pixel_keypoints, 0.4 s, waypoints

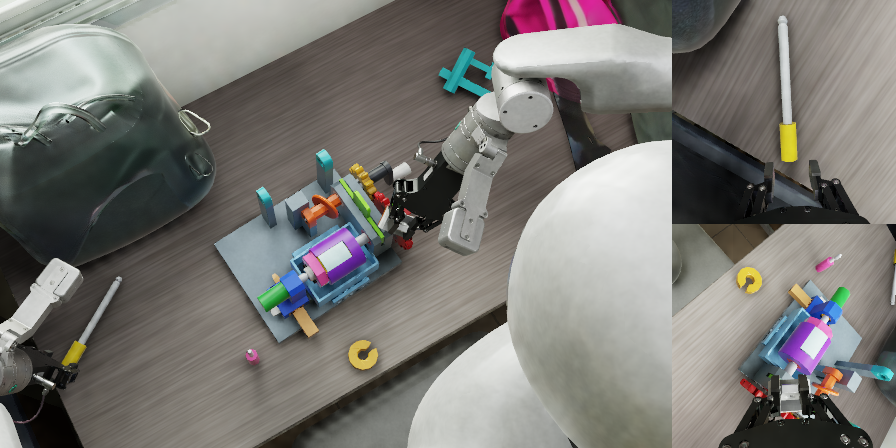R 88 2 1104, -46 60 65, -89 -33 -33, 17. L -387 194 1160, 8 11 99, 90 42 -12, 33. Camera 1220, 0 -32 -95

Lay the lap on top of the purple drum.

R591415514544515497532502505 L184716500242721500206694500
